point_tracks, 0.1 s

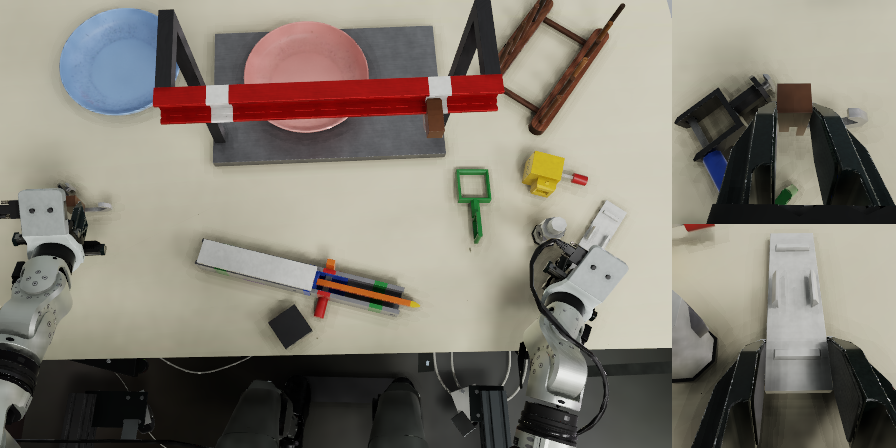R 353 54 839, 51 -53 68, 81 56 -17, 34. L -365 -21 806, -14 -62 77, 99 -4 15, 17. Camera 830, 0 -28 -96
0: (561.9, 315.0, 0.758)
1: (566.2, 251.1, 0.843)
2: (599.1, 272.4, 0.834)
10: (50.7, 268.2, 0.714)
11: (84.8, 208.2, 0.809)
12: (56.7, 209.3, 0.804)

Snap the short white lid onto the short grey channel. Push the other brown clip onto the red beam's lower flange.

0: (561.9, 315.1, 0.758)
1: (576.5, 257.8, 0.841)
2: (588.8, 265.8, 0.837)
10: (59.5, 276.4, 0.687)
11: (89.0, 203.9, 0.769)
12: (72.6, 202.0, 0.764)
